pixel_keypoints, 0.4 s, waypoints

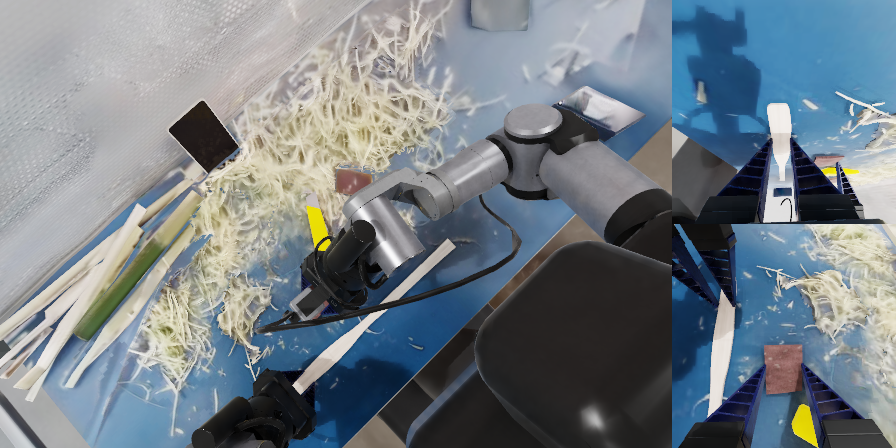R -40 142 954, -40 52 75, -69 -72 13, 51. L -55 281 932, 28 -9 95, -69 -71 13, 26. Camera 979, -1 -17 -98

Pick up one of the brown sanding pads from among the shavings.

R505572501495643499461588502 L444776500466726498473739502
